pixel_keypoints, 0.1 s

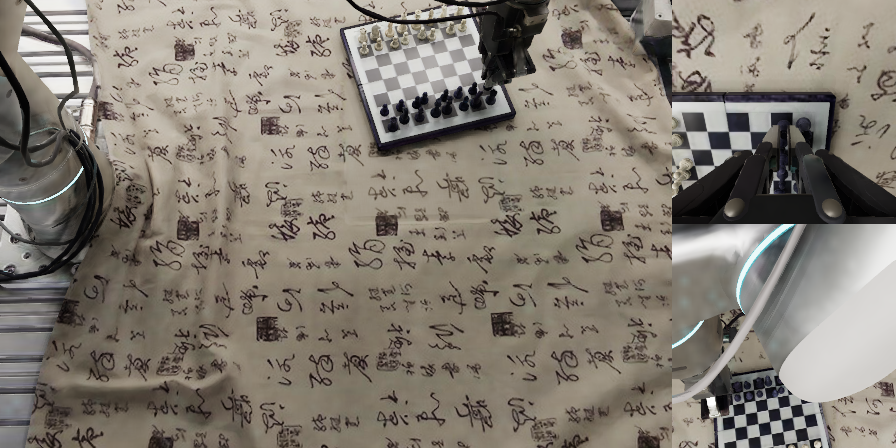R 224 -212 928, 1 37 93, 25 90 -36, 6. Camera 836, -1 -37 -93

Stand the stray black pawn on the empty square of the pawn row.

R672202504650274503655292505
